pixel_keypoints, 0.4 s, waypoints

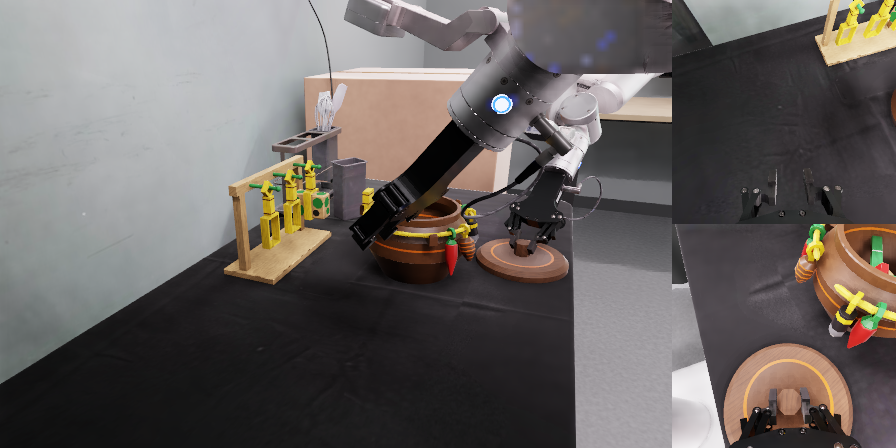R 315 30 802, -49 85 -21, -71 -25 66, 24. L 40 5 453, -50 59 63, 63 -25 74, 29. Camera 364, -2 -93 -37

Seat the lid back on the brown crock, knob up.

R715438500693529510681524491 L622380470552506478522533465
